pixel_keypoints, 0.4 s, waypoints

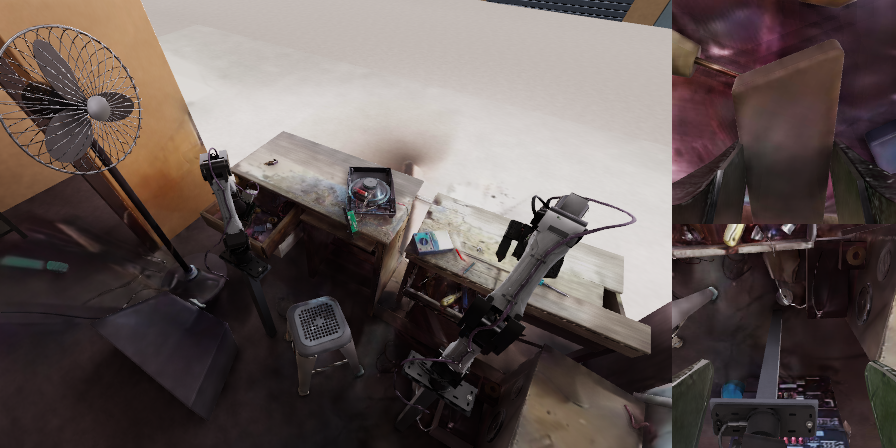R 495 110 812, 25 29 92, 84 41 -36, 87. L -446 -15 1486, 16 31 94, 93 29 -25, 46. Camera 982, 0 -68 -74

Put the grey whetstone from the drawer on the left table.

R697548500 L395448418408460432404459423
